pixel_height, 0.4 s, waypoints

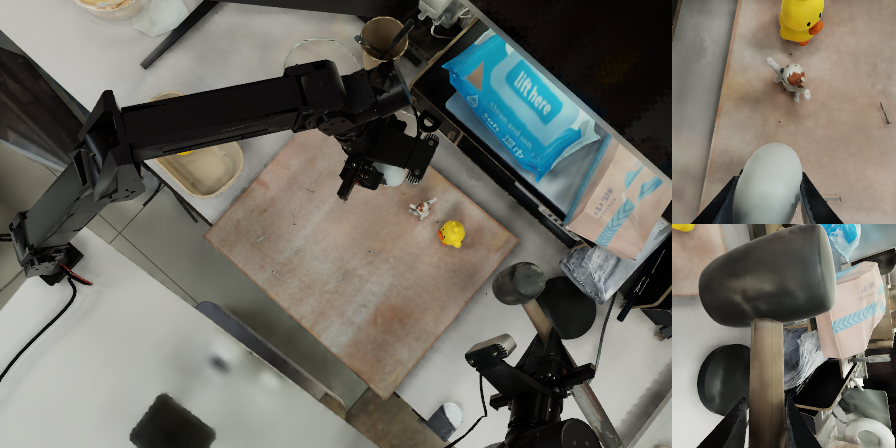R 289 875 1, 34 50 80, 51 -81 29, 20. L 79 932 256, 42 89 -20, -45 1 -89, 37. Camera 1022, 0 98 18, 100 0 0

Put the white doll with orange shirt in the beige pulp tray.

R547339147500500500480 L389160136499500499463
